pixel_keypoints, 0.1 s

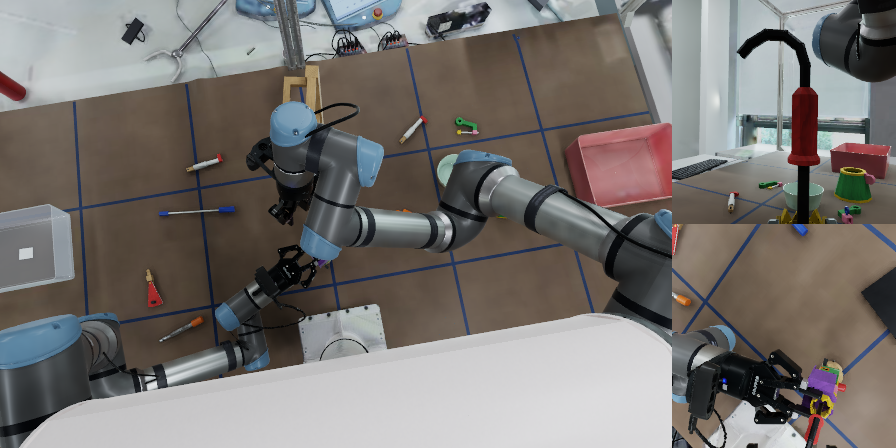R -92 -25 941, -7 46 89, 63 -67 39, 48. L -55 77 1157, 80 -59 9, 60 79 -16, 33. Camera 1347, -1 -18 -98

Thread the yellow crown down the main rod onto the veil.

R459442500449499499471468502 L446580502483546505479537500
